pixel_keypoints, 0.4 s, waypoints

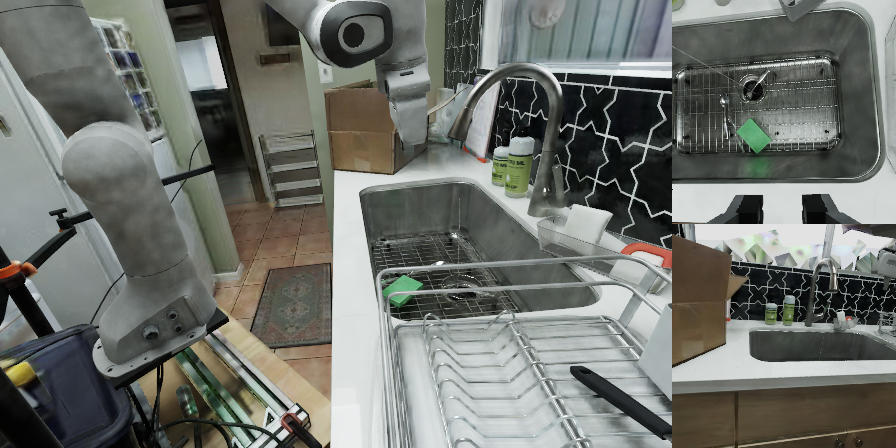R 139 -150 642, 18 84 52, -2 53 -85, 21. Camera 677, -12 -89 -44

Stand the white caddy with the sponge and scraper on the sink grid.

R658323443658412449654430450
